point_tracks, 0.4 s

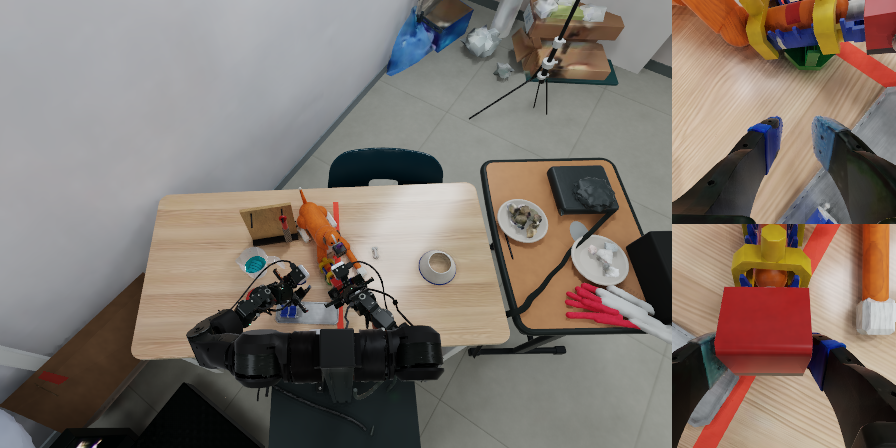R 17 198 1257, -28 -7 96, 86 -46 22, 46. L -93 194 1262, 56 -8 82, 62 70 -36, 19. Camera 1276, -1 -46 -89
0: (353.7, 295.3, 1.142)
1: (332.6, 291.1, 1.250)
2: (350.2, 281.0, 1.264)
10: (281.6, 293.0, 1.163)
11: (310.5, 289.3, 1.255)
12: (303.3, 280.1, 1.269)

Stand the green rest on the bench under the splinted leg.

0: (355.0, 299.0, 1.150)
1: (339.0, 289.2, 1.261)
2: (344.4, 286.1, 1.266)
10: (277.5, 294.2, 1.157)
11: (307.1, 290.1, 1.248)
12: (299.9, 281.1, 1.262)
